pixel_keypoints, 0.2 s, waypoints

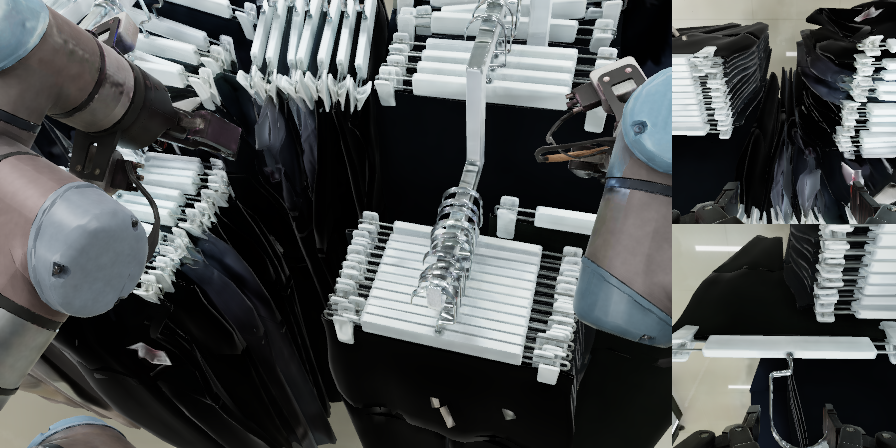R 335 -54 727, 32 5 95, -93 -16 32, 54. L -155 -90 735, 32 16 94, -92 -17 34, 88. Camera 1860, -17 -60 -78

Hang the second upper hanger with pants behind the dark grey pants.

R721408544748434541692423535
